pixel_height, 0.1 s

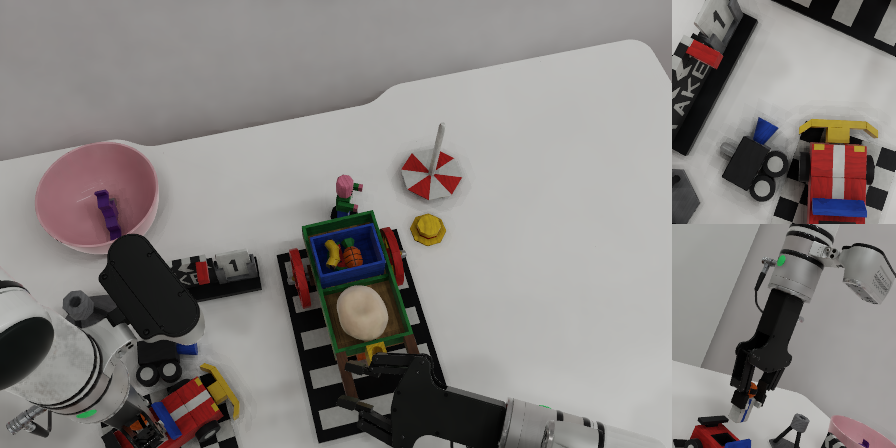R 20 649 166, -95 11 30, 23 -45 87, 28. L -189 688 146, 3 100 4, 64 1 -77, 31. Camera 804, 0 89 46, 100 0 0

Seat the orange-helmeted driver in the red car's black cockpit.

R357386155500500500500 L141420109498502502469
